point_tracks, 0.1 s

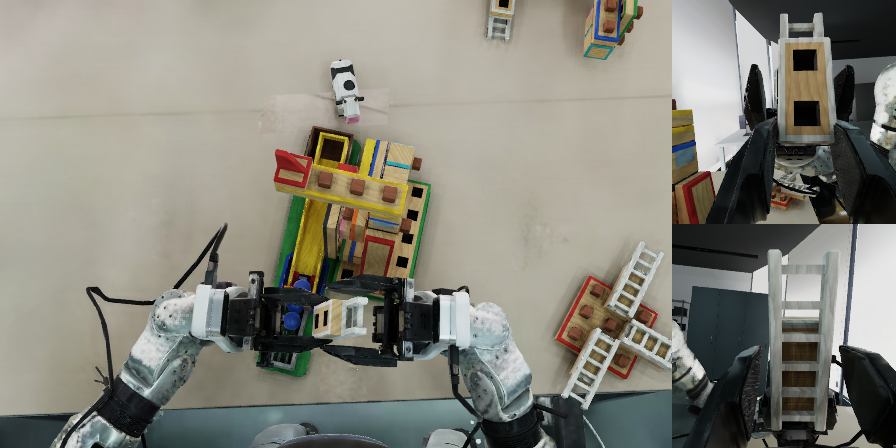R -3 87 671, -86 -14 -50, 3 -97 22, 51. L -14 93 699, 87 -5 -49, -7 97 -23, 31. Camera 928, 0 -31 -95
0: (436.2, 328.0, 0.731)
1: (331.3, 358.1, 0.664)
2: (333.7, 280.5, 0.679)
10: (221.2, 320.9, 0.758)
11: (319.2, 349.6, 0.693)
12: (323.1, 295.6, 0.704)

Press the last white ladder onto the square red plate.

0: (434.5, 328.1, 0.731)
1: (329.2, 358.8, 0.663)
2: (331.7, 279.8, 0.679)
10: (221.2, 320.7, 0.758)
11: (320.4, 332.7, 0.697)
12: (321.9, 311.6, 0.701)
